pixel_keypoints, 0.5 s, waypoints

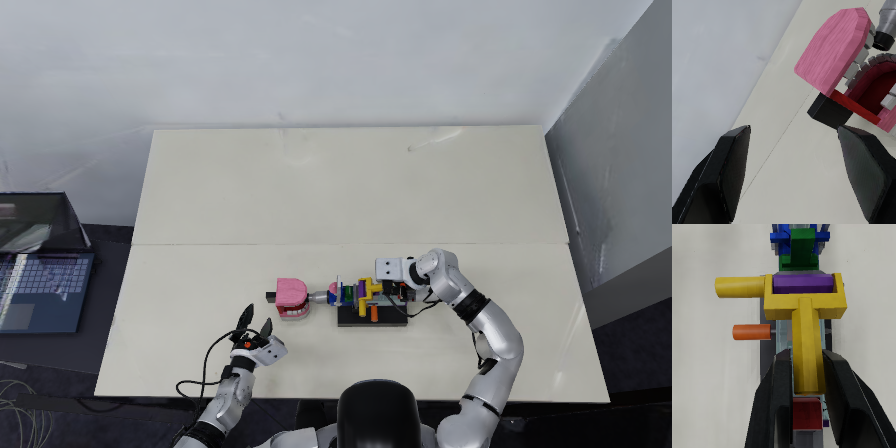R 111 142 1032, -55 39 74, 0 -89 46, 16. L -166 200 1009, 20 -73 65, 53 64 55, 54. Camera 1138, -1 -45 -89

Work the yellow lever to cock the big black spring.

R597580534550604514549592507 L406714500436651502413622498
